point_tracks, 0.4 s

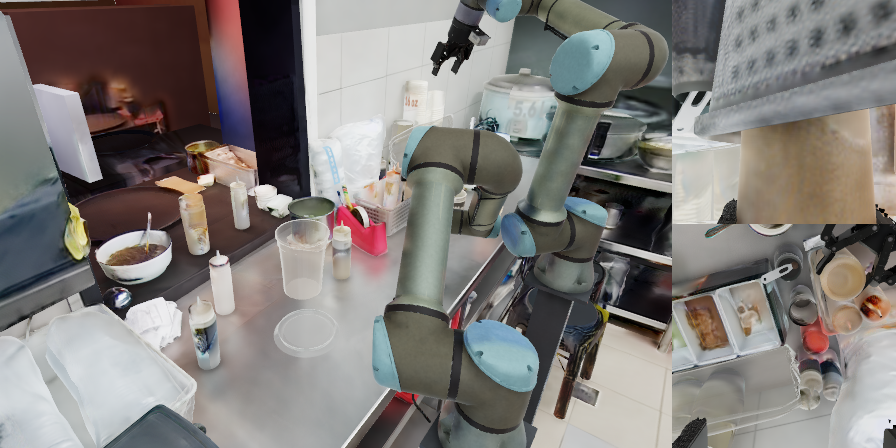R 345 -483 1393, -22 67 71, -82 27 -51, 87. L 277 -176 1521, -8 -24 97, -100 1 -8, 62. Camera 732, 0 -88 -48
0: (459.4, 37.0, 1.307)
1: (455.1, 71.9, 1.420)
2: (431.9, 75.2, 1.366)
10: (424.8, 178.5, 1.405)
11: (403.7, 173.6, 1.517)
12: (426.7, 173.7, 1.524)

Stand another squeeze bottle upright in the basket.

0: (459.4, 37.1, 1.308)
1: (455.1, 72.0, 1.420)
2: (431.9, 75.3, 1.366)
10: (423.4, 182.9, 1.412)
11: (408.6, 177.5, 1.526)
12: (420.5, 177.6, 1.529)
